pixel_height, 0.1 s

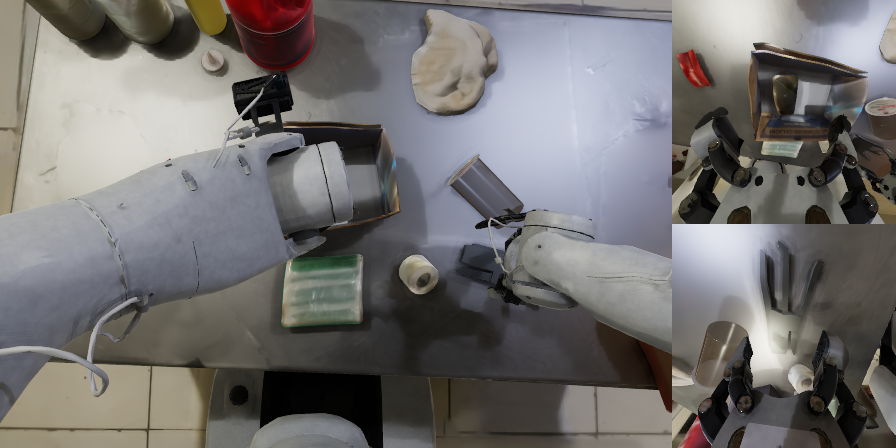R 303 795 -1, 19 98 -4, -22 0 -98, 87. L -43 688 144, -6 95 30, 97 -2 24, 120. Camera 861, 2 100 9, 100 -2 0

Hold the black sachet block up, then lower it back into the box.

R510268066500500500501 L299172166500500501500
